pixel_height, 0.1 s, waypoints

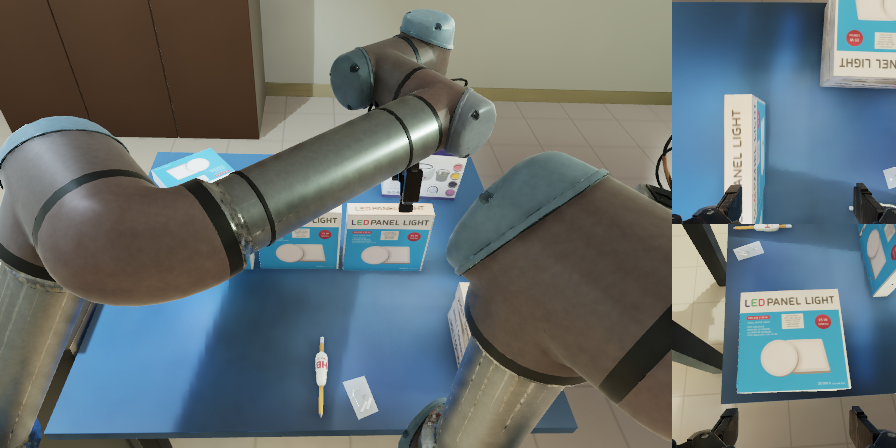R 478 587 508, -31 95 1, 4 1 100, 87. L 143 565 674, 0 100 -1, 3 -1 -100, 88. Camera 837, 3 69 72, 100 -4 0

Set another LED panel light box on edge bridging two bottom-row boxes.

R612278250500500500501 L411203253501485492499
